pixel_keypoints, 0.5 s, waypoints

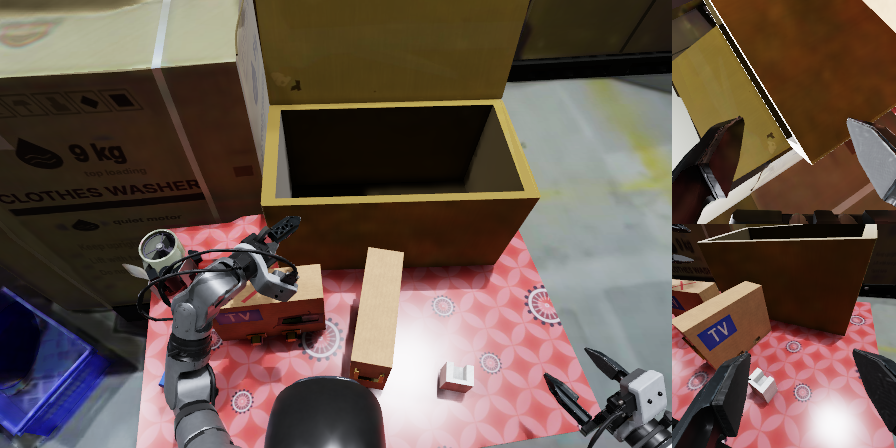R 357 217 622, -46 -55 70, 89 -35 31, 80. L -92 17 733, 51 -44 74, -52 52 68, 80. Camera 899, 0 -55 -83

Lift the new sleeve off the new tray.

R812820500 L430529512461523514501514522
